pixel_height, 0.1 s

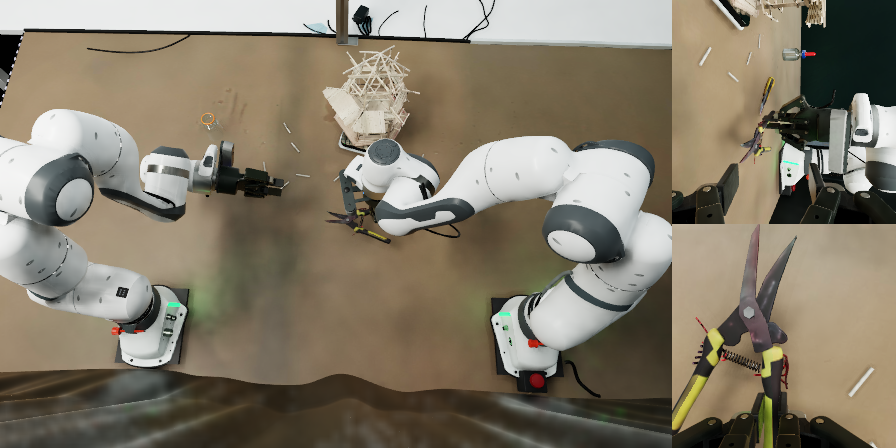R 97 1193 446, 0 100 0, -15 0 99, 16. L -167 1103 479, 97 22 -7, 22 -98 -1, 63. Camera 1273, -1 95 32, 100 1 0

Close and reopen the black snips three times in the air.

R365212061500455500484 L280188170500501500501
